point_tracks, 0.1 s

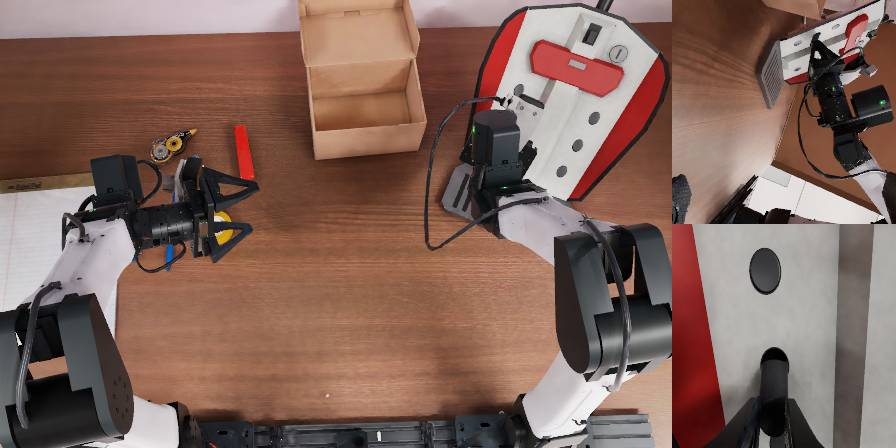R 278 -153 930, 34 -54 77, 90 41 -11, 13. L -128 -21 819, 91 -18 38, 20 -62 -76, 93. Camera 913, 0 -35 -94
0: (494.5, 165.2, 0.837)
1: (493.9, 128.3, 0.931)
2: (512.4, 136.0, 0.928)
10: (165.2, 223.9, 0.774)
11: (252.2, 183.5, 0.777)
12: (246.0, 232.7, 0.862)

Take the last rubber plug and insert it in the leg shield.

0: (494.3, 165.3, 0.841)
1: (496.8, 130.7, 0.936)
2: (508.0, 135.3, 0.933)
10: (165.2, 223.9, 0.774)
11: (252.2, 183.4, 0.776)
12: (246.0, 232.8, 0.862)
